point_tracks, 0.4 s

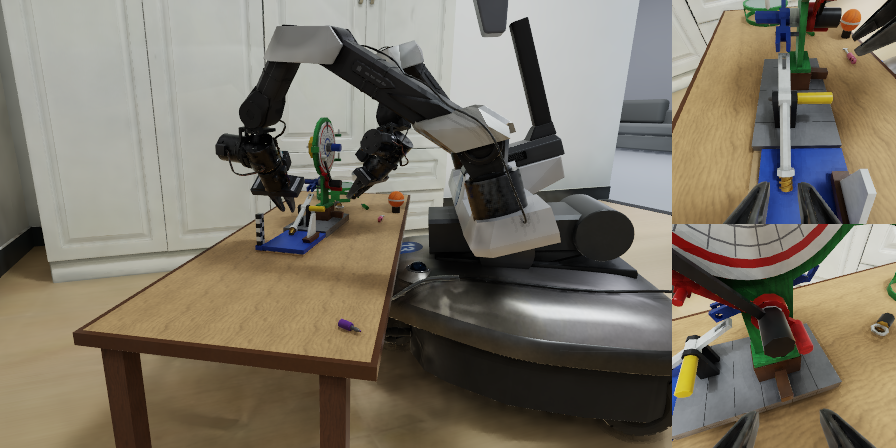R 48 -79 1127, -58 62 52, 54 -18 82, 42. L -113 -39 993, 20 62 76, 95 7 -30, 20. Camera 600, 0 -97 -25
0: (383.7, 162.0, 1.064)
1: (348.3, 195.5, 1.101)
2: (360.3, 192.4, 1.152)
10: (270.9, 170.1, 0.901)
11: (295.2, 207.8, 0.986)
12: (279.1, 206.7, 0.999)

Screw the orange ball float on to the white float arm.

0: (390.4, 159.5, 1.082)
1: (355.8, 193.5, 1.122)
2: (371.2, 190.4, 1.178)
10: (270.9, 170.1, 0.901)
11: (295.2, 207.8, 0.987)
12: (279.1, 206.7, 0.999)
